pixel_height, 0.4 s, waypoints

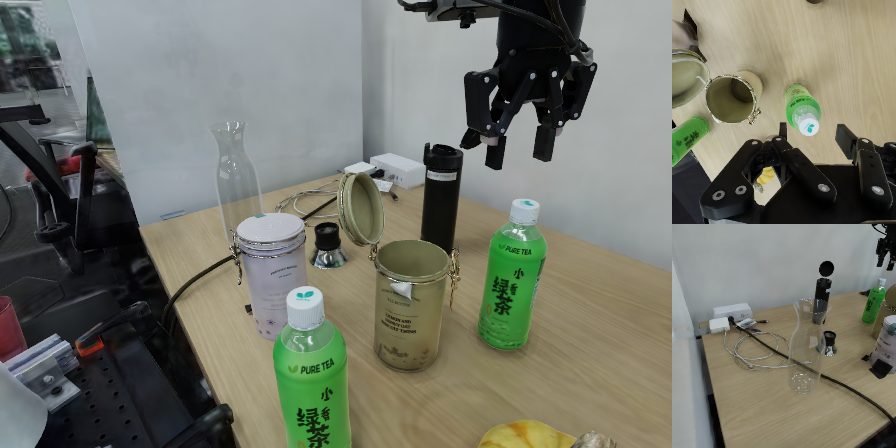R 203 134 422, 2 100 0, 97 -2 25, 60. Camera 394, -2 44 90, 100 5 0

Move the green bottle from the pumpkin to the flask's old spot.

R530160256499501502501
